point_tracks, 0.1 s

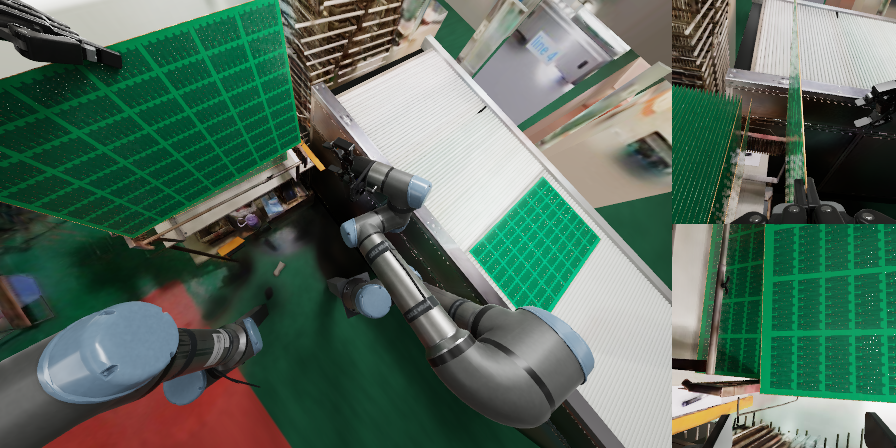R -29 -217 602, -79 -46 41, -14 -51 -85, 88. L -361 -266 299, 55 -18 82, 64 72 -27, 3. Camera 674, 16 -24 -96
0: (358.3, 169.0, 0.553)
1: (329.8, 169.0, 0.648)
2: (323.6, 141.5, 0.557)
10: (-62.5, -3.6, 0.201)
11: (111.7, 60.5, 0.296)
12: (107.0, 53.5, 0.302)

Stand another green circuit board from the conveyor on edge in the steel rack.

0: (357.5, 168.7, 0.561)
1: (329.6, 169.2, 0.656)
2: (323.2, 142.0, 0.566)
10: (-60.6, -2.1, 0.202)
11: (111.7, 60.6, 0.299)
12: (107.2, 53.7, 0.303)
